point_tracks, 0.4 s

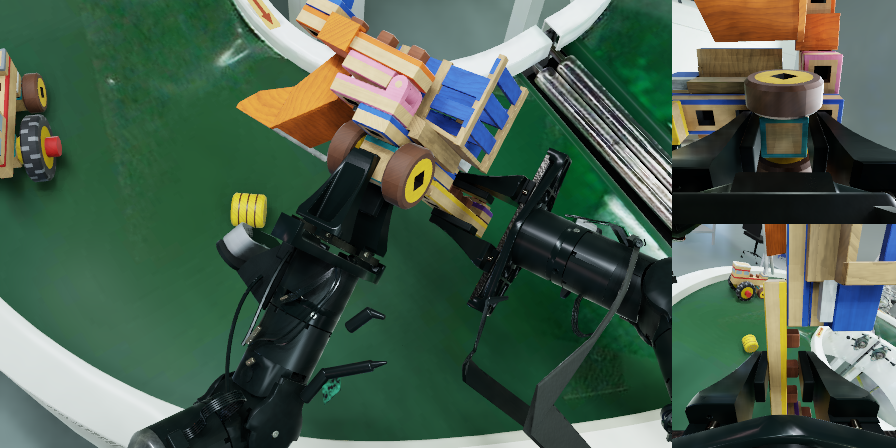R 108 -25 867, -77 -40 50, 47 -88 2, 27. L 34 -50 735, 44 -90 3, -43 -24 -87, 31. Camera 1019, 0 -43 -90
0: (557.7, 250.0, 0.807)
1: (435.8, 219.8, 0.866)
2: (458.4, 177.5, 0.867)
10: (312.4, 294.8, 0.732)
11: (365.0, 154.2, 0.713)
12: (389.0, 172.7, 0.757)

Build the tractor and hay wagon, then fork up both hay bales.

0: (557.1, 250.4, 0.809)
1: (441.9, 208.9, 0.869)
2: (451.6, 190.8, 0.870)
10: (312.4, 294.6, 0.731)
11: (356.5, 147.8, 0.699)
12: (395.4, 177.3, 0.770)
